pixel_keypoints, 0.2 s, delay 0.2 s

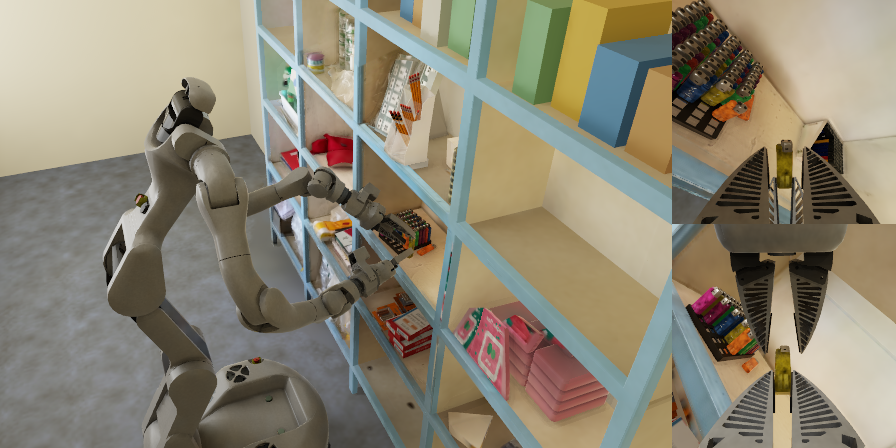R 229 94 1953, 70 -38 61, 48 -39 -79, 22. L 230 42 1978, 82 52 22, 47 -40 -79, 45. Base. Camera 1269, 0 -83 -56

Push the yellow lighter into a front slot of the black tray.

R546565500567544498572539502 L541491499576514496563526500
